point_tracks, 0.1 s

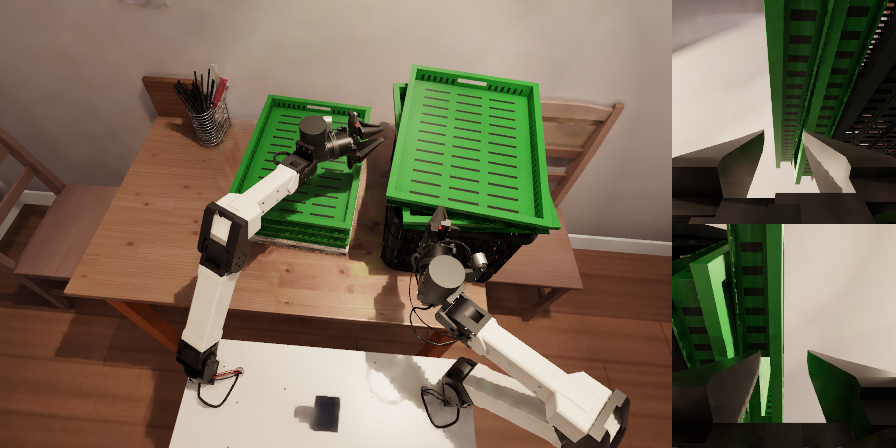R 213 -18 798, 21 -82 54, 2 -55 -84, 37. L 109 -221 944, 93 -29 22, -2 56 83, 36. Camera 1004, 2 -54 -84
0: (434.4, 266.0, 0.733)
1: (435.1, 223.0, 0.821)
2: (441.6, 207.6, 0.774)
10: (334.9, 146.9, 0.918)
11: (378.9, 143.1, 0.967)
12: (381.4, 126.0, 0.921)

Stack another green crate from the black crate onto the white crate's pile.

0: (438.4, 267.1, 0.732)
1: (438.4, 223.7, 0.820)
2: (445.5, 208.5, 0.772)
10: (337.8, 145.6, 0.912)
11: (381.6, 141.4, 0.962)
12: (384.4, 124.0, 0.914)
